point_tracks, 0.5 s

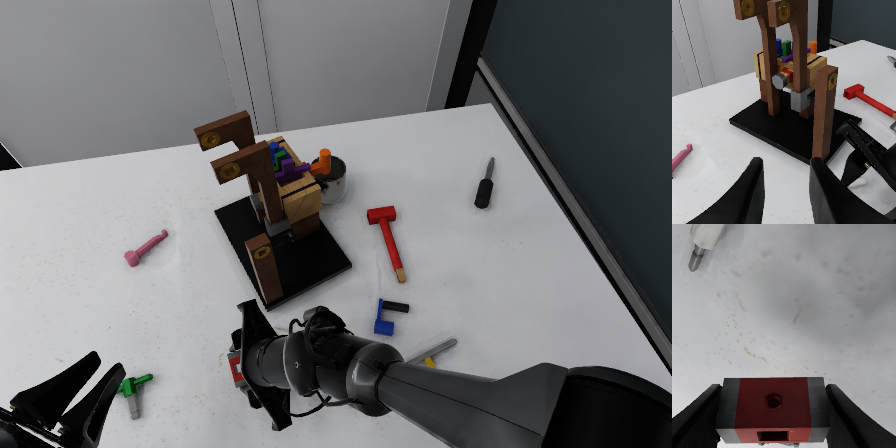R -130 203 584, -54 33 77, 31 93 -18, 48. L -236 149 410, 34 -60 72, 93 32 -18, 24. Camera 646, 0 -58 -81
0: (282.0, 359.8, 0.491)
1: (238.2, 342.7, 0.590)
2: (251.3, 390.2, 0.578)
10: (-15.6, 504.3, 0.323)
11: (118.1, 381.4, 0.406)
12: (81.9, 364.7, 0.414)

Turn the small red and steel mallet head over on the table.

0: (296.5, 361.1, 0.486)
1: (257.7, 366.5, 0.580)
2: (257.6, 384.7, 0.569)
10: (-5.3, 511.9, 0.329)
11: (126.7, 389.7, 0.406)
12: (92.5, 371.6, 0.415)
